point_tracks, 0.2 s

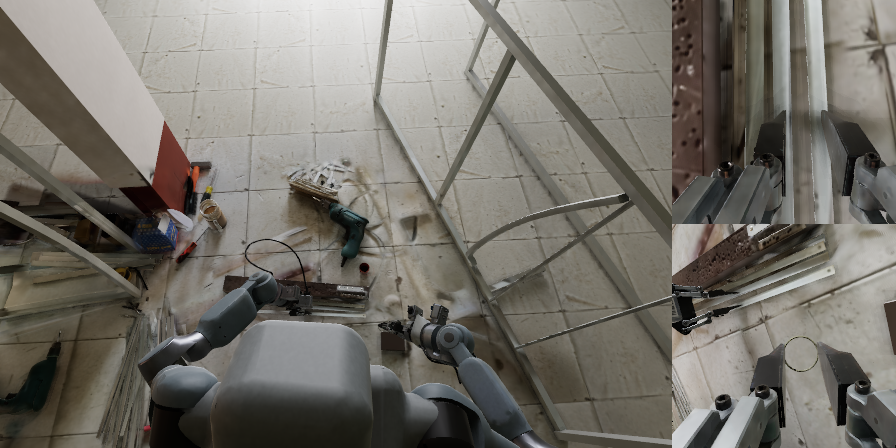R 154 338 1226, -55 10 83, 77 46 45, 23. L -98 327 1415, 46 42 78, -8 90 -43, 23. Camera 1428, 0 -44 -90
0: (408.8, 331.9, 1.126)
1: (378.3, 324.5, 1.217)
2: (387.5, 328.9, 1.236)
10: (292.7, 302.1, 1.322)
11: (309.6, 315.9, 1.406)
12: (310.9, 304.5, 1.425)

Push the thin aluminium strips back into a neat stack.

0: (408.7, 331.9, 1.126)
1: (378.5, 324.5, 1.217)
2: (387.2, 328.8, 1.235)
10: (291.7, 304.9, 1.321)
11: (308.4, 318.6, 1.405)
12: (309.6, 307.2, 1.424)
